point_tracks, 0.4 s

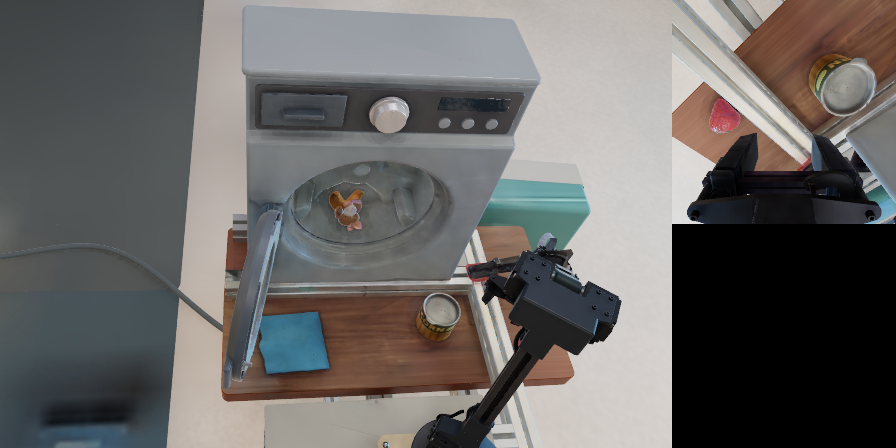R 272 134 958, -14 45 88, -80 -58 16, 48. Camera 922, 11 -61 -78
0: (536.4, 279.5, 0.853)
1: (521.4, 319.4, 0.953)
2: (486.2, 294.4, 0.964)

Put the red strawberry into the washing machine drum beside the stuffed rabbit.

0: (565.5, 290.6, 0.867)
1: (547.5, 335.3, 0.960)
2: (514.3, 306.5, 0.978)
